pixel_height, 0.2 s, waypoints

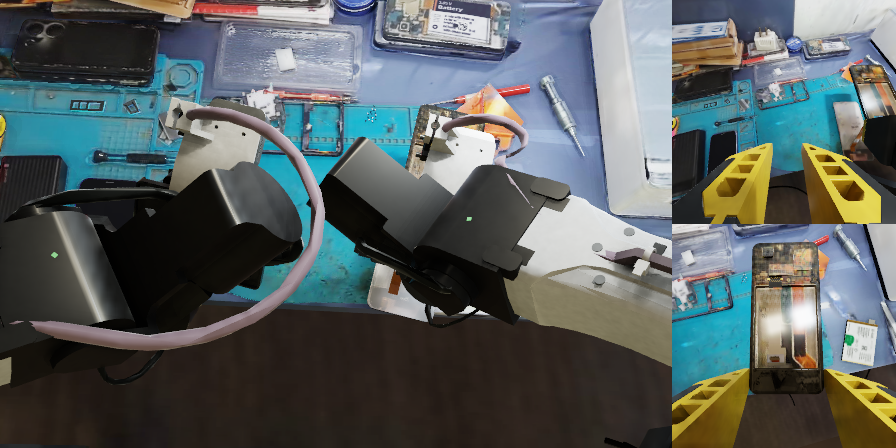R 117 595 232, 14 87 48, 97 -1 -25, 69. L -63 532 237, 17 69 71, 97 1 -24, 28. Camera 702, 4 93 37, 100 -5 0

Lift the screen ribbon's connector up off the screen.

R426233100500500500490 L232194169500500500501
